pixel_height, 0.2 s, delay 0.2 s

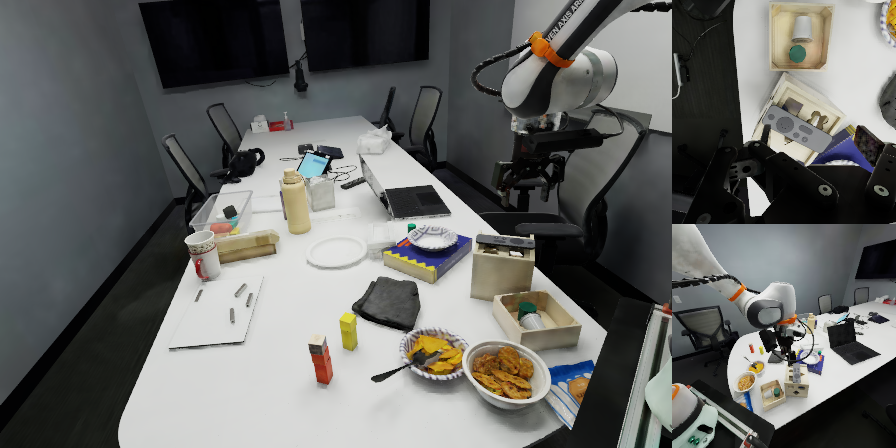R 396 351 755, 0 100 0, -100 0 -6, 88. Camera 630, -4 43 90, 99 10 0

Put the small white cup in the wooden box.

R527203281499500499499
